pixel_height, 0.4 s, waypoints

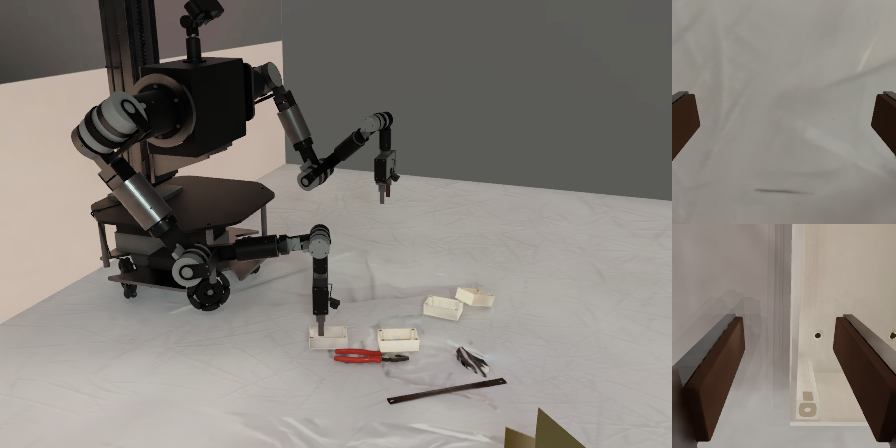R -43 916 1627, 0 100 0, 2 0 -100, 38. L 184 715 2256, 2 100 1, -32 1 -95, 74. Base. Camera 947, 0 34 94, 100 0 0

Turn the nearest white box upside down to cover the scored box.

R321328031500501499491 L385197232 B500500500
